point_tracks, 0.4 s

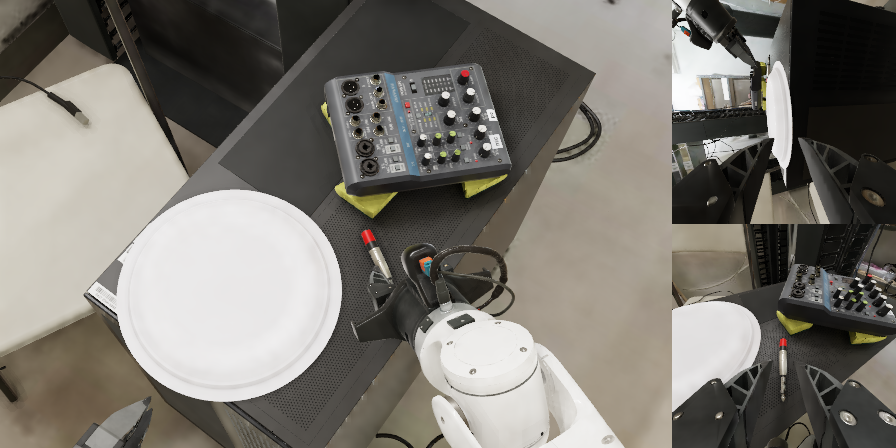R 65 55 919, -28 -36 89, 92 -36 14, 28. L -208 201 882, 49 -66 58, -11 61 79, 30. Camera 902, 0 -43 -90
0: (437.0, 325.4, 0.812)
1: (375.1, 281.8, 0.915)
2: (414.6, 265.9, 0.922)
10: (61.4, 511.5, 0.813)
11: (140.2, 424.3, 0.901)
12: (136.6, 404.0, 0.862)

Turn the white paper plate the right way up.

0: (437.7, 325.0, 0.812)
1: (376.0, 281.5, 0.915)
2: (414.9, 266.0, 0.922)
10: (69.3, 516.5, 0.835)
11: (145.2, 423.4, 0.913)
12: (138.3, 408.0, 0.871)
